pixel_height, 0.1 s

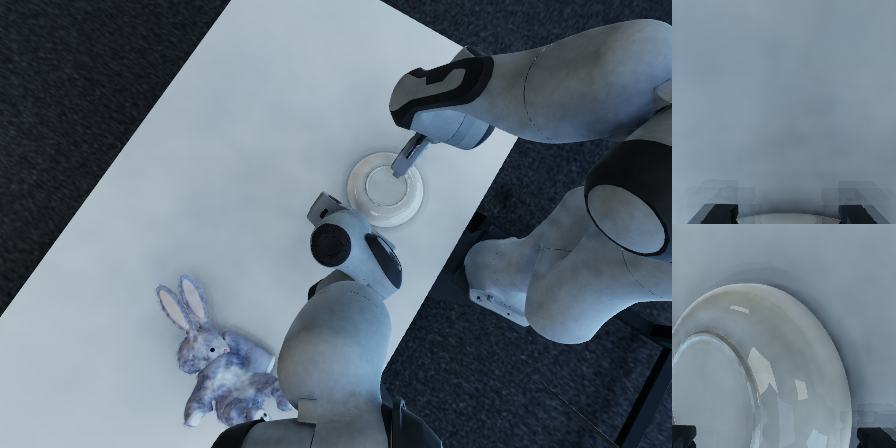R 168 870 268, -33 85 -42, 53 53 66, 76. L 58 894 132, 22 94 27, -78 1 62, 47. Camera 918, 1 99 14, 100 -1 0

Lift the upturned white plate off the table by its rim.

R405164041500500500501 L359222018500500500502
